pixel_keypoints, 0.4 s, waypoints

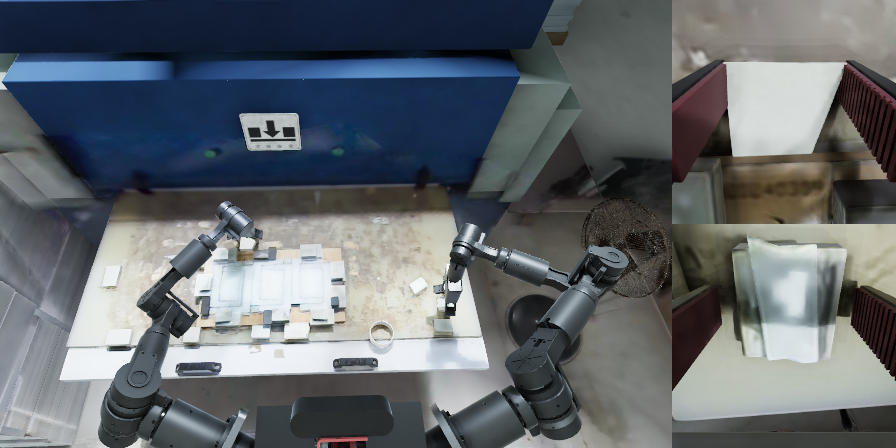R 389 281 1407, 12 54 83, 8 -84 53, 74. L -334 62 1531, -1 29 96, 100 0 1, 61. Camera 1352, 1 -53 -85

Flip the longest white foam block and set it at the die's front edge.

R614598500611632506609606494 L407513500422524500404524500
